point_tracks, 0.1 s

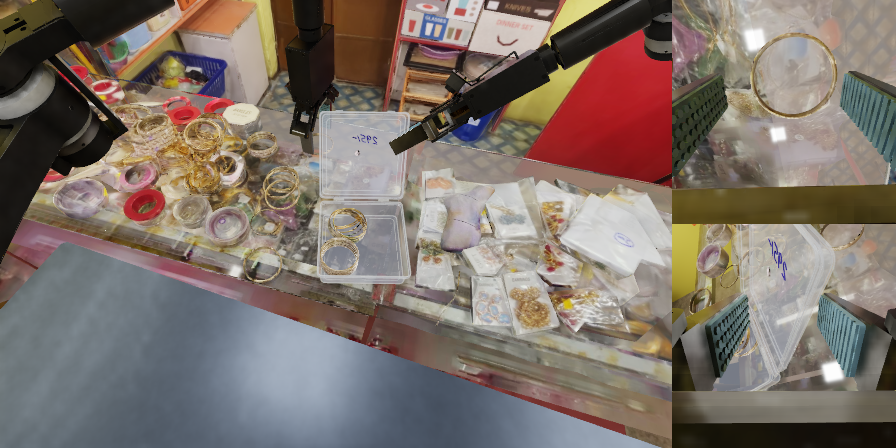R 112 -139 534, -76 35 55, 38 -45 81, 47. L -39 -181 670, 0 55 84, 41 -76 50, 74. Base. Head 19 57. Camera 497, 1 -54 -84
0: (474.9, 100.3, 0.467)
1: (398.7, 145.9, 0.507)
2: (407.3, 136.1, 0.561)
10: (313.8, 85.5, 0.569)
11: (326.8, 123.9, 0.693)
12: (307.1, 152.2, 0.646)
base: (0.000, 0.000, 0.000)
head: (0.327, 0.998)

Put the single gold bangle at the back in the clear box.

0: (475.0, 100.2, 0.467)
1: (398.6, 146.0, 0.506)
2: (407.6, 135.8, 0.562)
10: (315.3, 86.4, 0.578)
11: (327.8, 124.2, 0.702)
12: (308.4, 152.3, 0.655)
head: (0.326, 0.997)
